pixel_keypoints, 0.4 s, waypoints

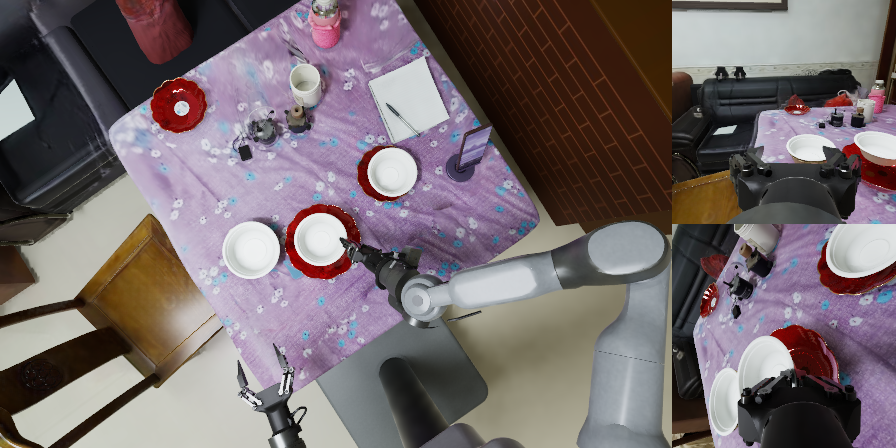R 17 41 1054, -56 -36 74, 76 12 63, 7. L -182 298 926, -42 -85 33, 90 -43 3, 89. Camera 1148, 0 -9 -100

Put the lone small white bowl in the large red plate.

R534555549505525548510527543
